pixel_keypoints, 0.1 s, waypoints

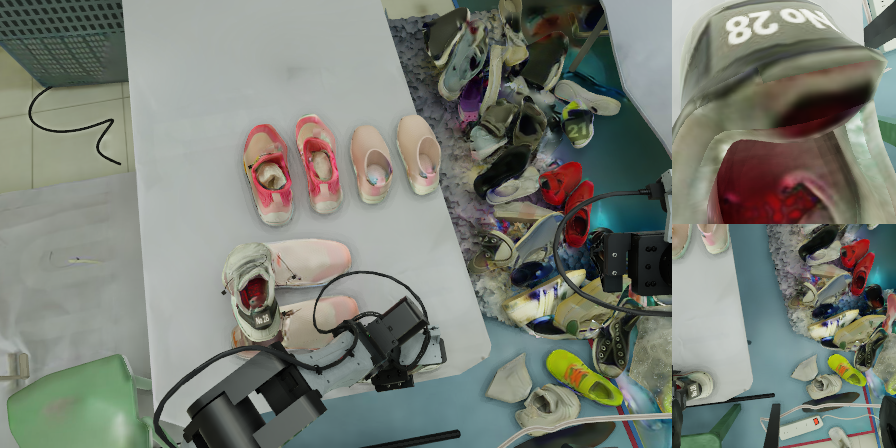R 370 33 665, -4 -12 99, 100 -6 3, 98. L 118 247 1007, 39 30 87, 12 92 -37, 75. Camera 1052, 0 -36 -93

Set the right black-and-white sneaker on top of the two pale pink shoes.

R862569500752544500844535500 L547684495572727497564657493
